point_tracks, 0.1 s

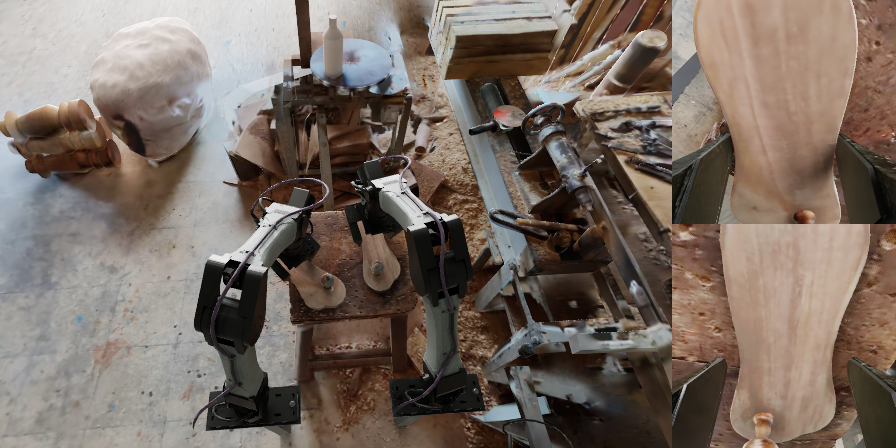R 107 39 1058, -6 34 94, 96 -22 15, 87. L -104 113 987, -17 39 91, 70 -60 39, 74. Camera 952, 0 -54 -84
0: (381.4, 223.2, 0.945)
1: (355.7, 242.1, 1.050)
2: (391.6, 233.5, 1.066)
10: (300.3, 252.4, 0.878)
11: (309.6, 255.6, 1.005)
12: (283.2, 278.5, 0.969)

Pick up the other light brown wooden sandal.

0: (381.3, 223.7, 0.948)
1: (355.7, 242.5, 1.052)
2: (391.5, 233.9, 1.068)
10: (300.4, 252.3, 0.878)
11: (304.1, 260.5, 0.997)
12: (289.1, 273.4, 0.976)
